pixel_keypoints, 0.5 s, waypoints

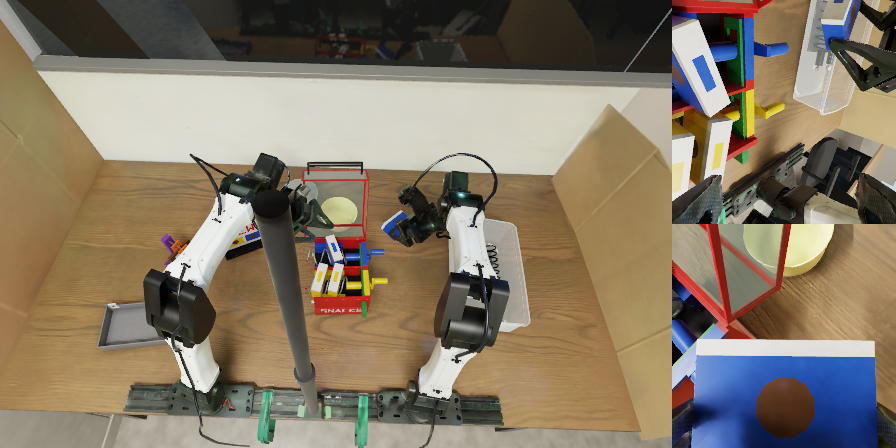R 176 8 981, -53 15 83, 69 -49 53, 77. L -37 18 873, 77 37 52, 64 -49 -59, 64. Camera 1008, 2 -54 -84

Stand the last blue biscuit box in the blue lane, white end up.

R573522471523539427528516417 L444487496496504502476525497
